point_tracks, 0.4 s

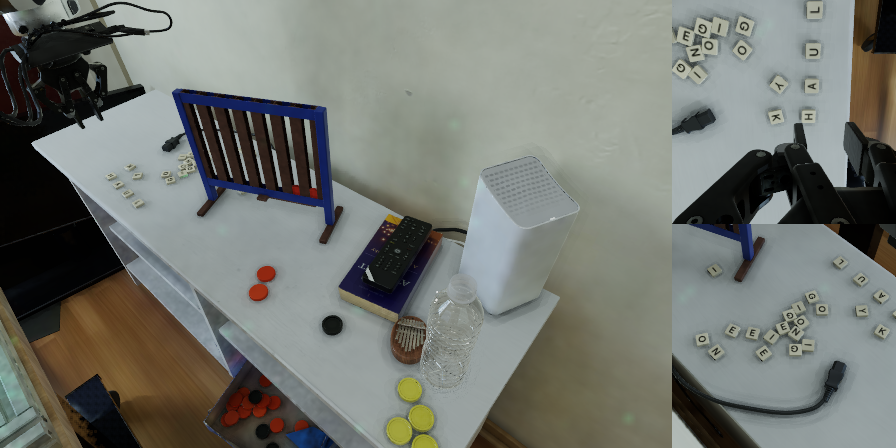R -485 -208 832, 6 72 69, -70 52 -48, 34. Camera 563, -5 -72 -69
0: (57.6, 57.6, 0.749)
1: (102.5, 112.8, 0.845)
2: (75.2, 123.9, 0.819)

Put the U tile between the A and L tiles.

0: (58.4, 57.4, 0.751)
1: (103.0, 112.5, 0.847)
2: (75.8, 123.5, 0.821)
